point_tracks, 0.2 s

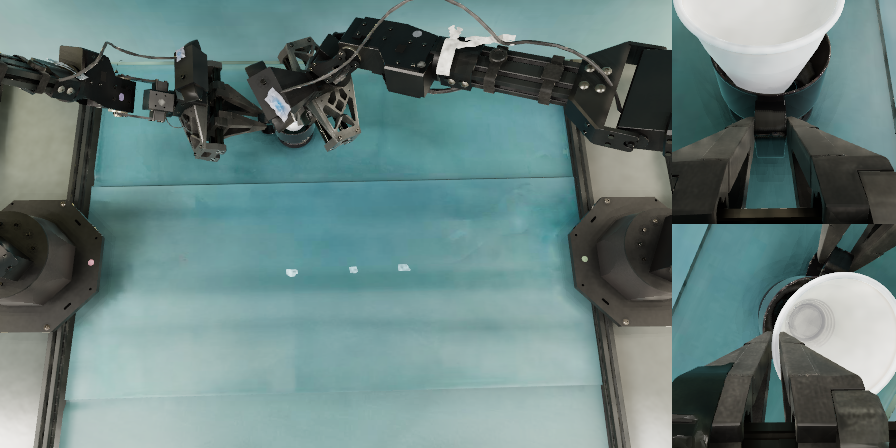R -54 -160 781, -38 23 89, -46 -89 3, 3. L -126 -171 836, 85 5 52, 10 96 -26, 16. Camera 821, 2 -26 -97
0: (330.0, 81.7, 0.674)
1: (304.4, 126.1, 0.780)
2: (297.4, 112.7, 0.781)
10: (185.8, 107.5, 0.774)
11: (260.0, 129.8, 0.832)
12: (258.6, 110.1, 0.841)

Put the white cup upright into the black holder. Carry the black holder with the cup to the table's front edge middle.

0: (330.1, 86.9, 0.678)
1: (305.3, 130.2, 0.786)
2: (298.9, 118.4, 0.786)
10: (185.9, 107.5, 0.774)
11: (259.7, 125.5, 0.834)
12: (259.0, 114.4, 0.839)
